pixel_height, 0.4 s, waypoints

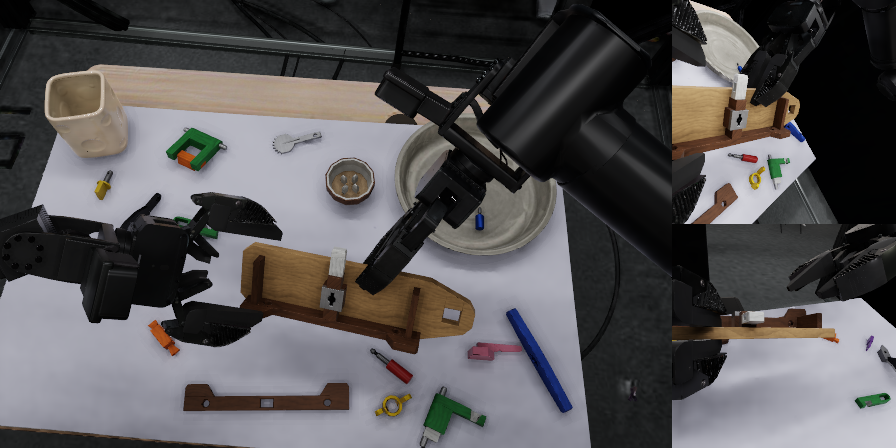R 41 593 202, -59 65 -48, 21 70 68, 12. L -63 571 191, 87 49 3, -24 47 -85, 82. Camera 759, 0 91 41, 100 0 0

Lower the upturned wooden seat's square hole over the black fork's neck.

R382276171487507500488 L279278189500500500499
